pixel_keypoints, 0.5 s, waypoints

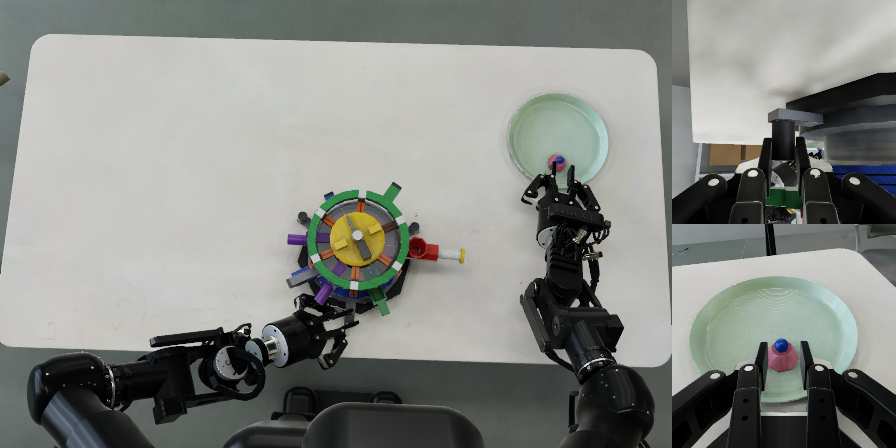R 414 -98 1366, 21 -77 60, 97 24 -4, 30. L 22 167 1304, 75 -19 64, -39 -90 20, 20. Camera 1358, 0 -21 -98

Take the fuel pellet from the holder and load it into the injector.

R722481507713404507737413507 L446664501496624501504651501
